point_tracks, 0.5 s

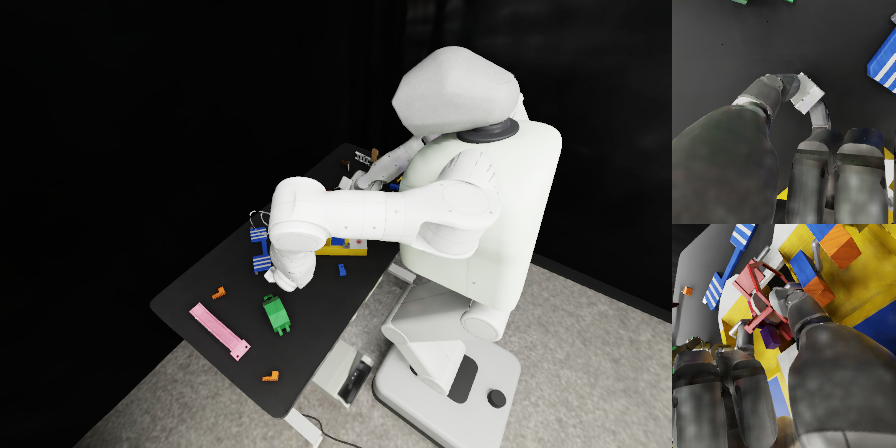R -55 -27 1177, -97 15 20, 3 -72 70, 30, tips -46 -77 197, -45 -117 199, -24 -79 96, -4 -83 91, 16 -88 80. L -175 181 1048, -50 59 64, -3 -75 66, 19, tips -42 80 195, -42 107 195, -25 76 100, -5 79 94, 14 83 85. Camera 935, 0 -67 -74
0: (352.0, 212.0, 1.154)
1: (321.5, 221.5, 1.160)
2: (322.3, 212.6, 1.195)
3: (-0.046, -0.077, 0.197)
4: (-0.045, -0.117, 0.199)
5: (-0.024, -0.079, 0.096)
6: (-0.004, -0.083, 0.091)
7: (0.016, -0.088, 0.080)
10: (300.1, 258.4, 0.971)
11: (286.0, 271.3, 1.061)
12: (285.1, 281.1, 1.035)
13: (-0.042, 0.080, 0.195)
14: (-0.042, 0.107, 0.195)
15: (-0.025, 0.076, 0.100)
16: (-0.005, 0.079, 0.094)
17: (0.014, 0.083, 0.085)

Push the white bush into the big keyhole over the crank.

0: (352.0, 212.1, 1.153)
1: (321.6, 220.2, 1.165)
2: (322.2, 213.9, 1.189)
3: (-0.046, -0.076, 0.197)
10: (299.9, 258.8, 0.973)
11: (285.9, 271.8, 1.062)
12: (284.9, 281.1, 1.037)
